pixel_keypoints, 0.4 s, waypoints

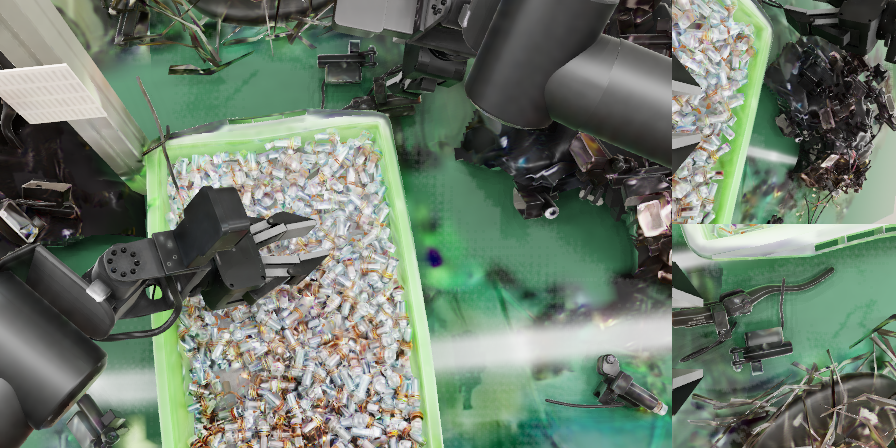R 79 -191 810, -27 -2 96, 15 -99 2, 48. L -31 22 729, 79 -15 59, 39 87 -29, 30. Camera 860, 0 -26 -97

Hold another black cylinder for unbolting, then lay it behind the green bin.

R728388448644435447669349454 L367586520483564495468498473
